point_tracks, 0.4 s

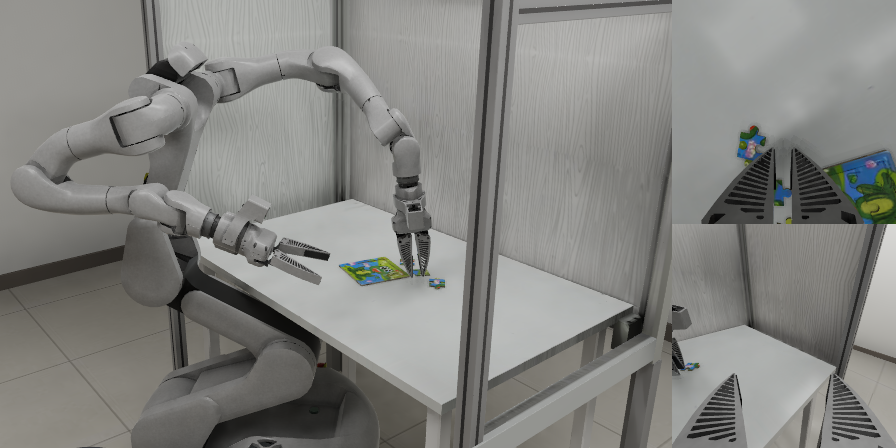R -33 94 1573, 93 36 0, -12 33 -94, 119. L 213 125 1921, 12 94 31, -99 13 -1, 21. Camera 814, 0 -94 -34
0: (269.4, 247.3, 1.573)
1: (325.4, 255.3, 1.638)
2: (316.2, 280.0, 1.508)
10: (412.5, 228.5, 1.884)
11: (408.8, 272.2, 1.921)
12: (424.2, 270.1, 1.922)

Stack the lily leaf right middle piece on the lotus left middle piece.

10: (384.3, 220.7, 1.936)
11: (377.8, 262.9, 1.973)
12: (392.3, 260.7, 1.983)
